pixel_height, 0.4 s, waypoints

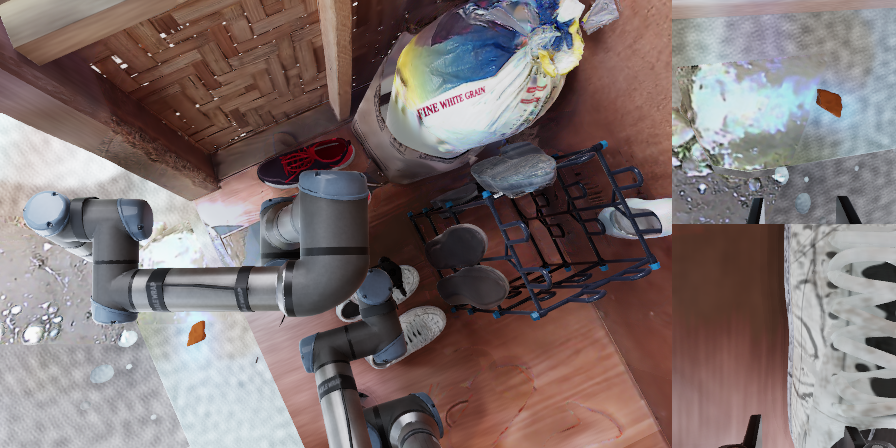R 56 1288 -88, -8 99 -11, 50 -5 -86, 45. L -501 1094 -1, -4 96 -26, 37 -23 -90, 43. Camera 1368, 0 100 7, 100 0 0

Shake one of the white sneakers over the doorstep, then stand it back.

R355292064500500500501 L119259274500500500501
